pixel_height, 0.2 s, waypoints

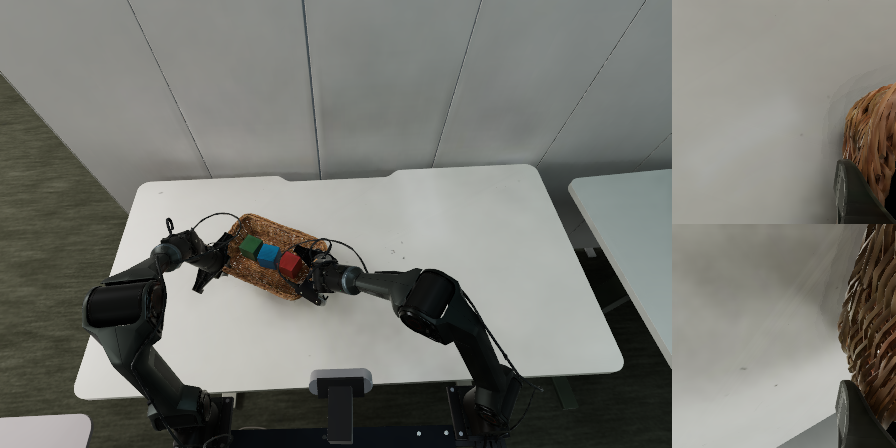R -61 893 462, -10 80 59, -83 -39 40, 14. L -324 892 436, 10 97 22, 43 -24 87, 15. Camera 980, -2 84 54, 100 2 0

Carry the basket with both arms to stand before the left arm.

R308251100503482500486 L214274097502483499485
